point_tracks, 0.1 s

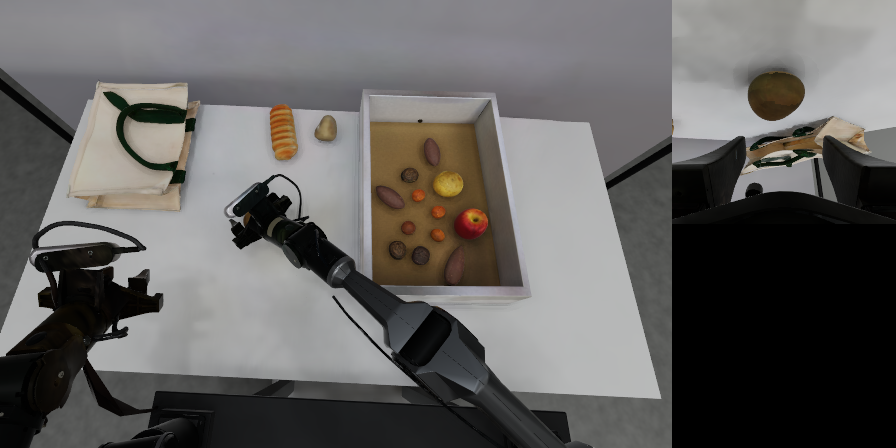R -195 -26 743, -64 -28 72, -67 66 -34, 69. L -323 81 519, -15 -29 94, -98 -10 -18, 45. Camera 758, 0 -35 -94
0: (275.3, 227.9, 0.657)
1: (262.6, 199.5, 0.758)
2: (232.1, 225.7, 0.728)
10: (82.6, 320.1, 0.405)
11: (103.1, 274.9, 0.513)
12: (149.2, 277.8, 0.525)

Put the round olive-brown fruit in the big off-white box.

0: (276.2, 227.0, 0.657)
1: (263.8, 198.5, 0.758)
2: (233.1, 224.4, 0.728)
10: (82.5, 320.1, 0.405)
11: (102.7, 274.9, 0.512)
12: (149.5, 277.8, 0.525)
